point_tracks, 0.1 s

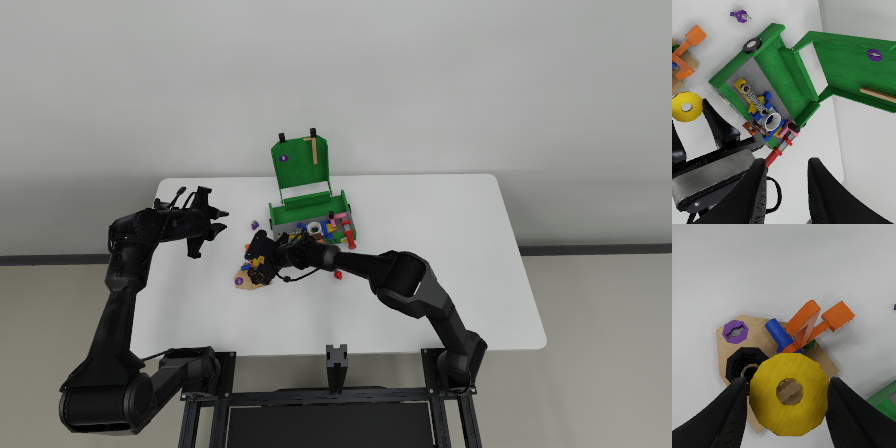R -202 102 964, -59 18 78, 31 -84 44, 41. L -258 -10 782, 33 -8 94, 24 -96 -17, 19. Camera 991, 1 -50 -87
0: (283.3, 256.1, 0.870)
1: (257.9, 271.1, 0.951)
2: (266.9, 251.2, 0.977)
10: (180.5, 224.3, 0.669)
11: (222.2, 211.2, 0.779)
12: (218.9, 228.2, 0.785)

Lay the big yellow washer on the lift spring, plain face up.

0: (274.7, 259.0, 0.872)
1: (251.1, 270.8, 0.954)
2: (253.4, 264.2, 0.963)
10: (180.5, 224.3, 0.669)
11: (222.1, 211.3, 0.779)
12: (218.9, 228.1, 0.785)
